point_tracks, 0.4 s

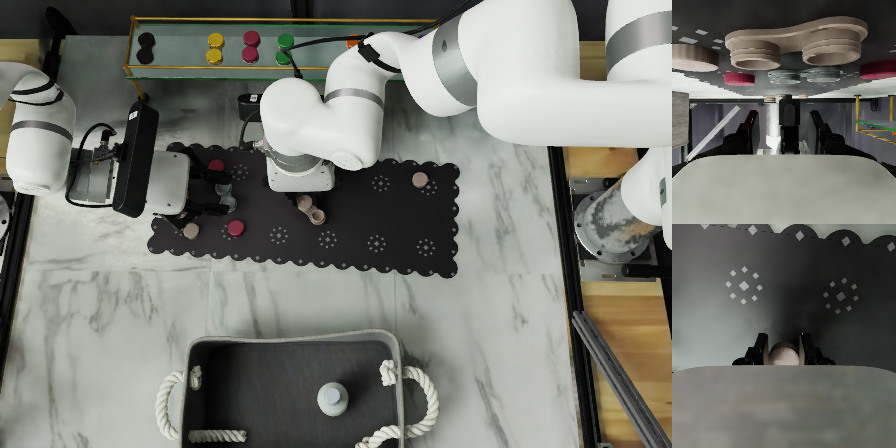R -52 -48 1022, 1 34 94, 100 -2 0, 26. L -185 -49 1002, 94 14 31, 2 -94 33, 45. Camera 978, -1 -34 -94
0: (300.2, 164.2, 0.909)
1: (291.0, 195.4, 1.022)
2: (318.3, 194.9, 1.022)
10: (147.2, 182.8, 0.964)
11: (224.9, 176.0, 1.013)
12: (221.4, 213.0, 0.991)

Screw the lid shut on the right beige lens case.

0: (286.0, 165.3, 0.912)
1: (283.5, 204.1, 1.020)
2: (300.9, 188.8, 1.029)
10: (147.2, 182.9, 0.964)
11: (224.9, 176.0, 1.013)
12: (221.5, 213.1, 0.991)
